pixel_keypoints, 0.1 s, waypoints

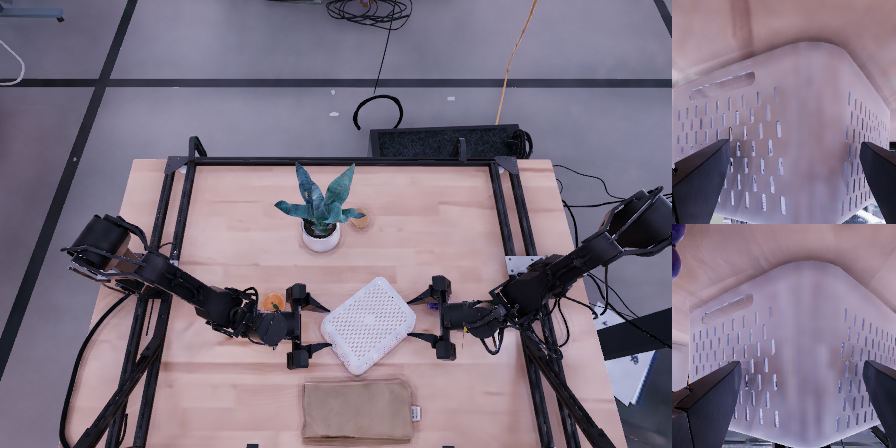R 170 214 862, -83 19 52, -5 91 -42, 62. L -22 230 857, 84 18 52, -7 -91 42, 65. Camera 932, -1 -42 -91

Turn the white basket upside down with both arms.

R628637498574610503576677494 L442649501489620504491687497
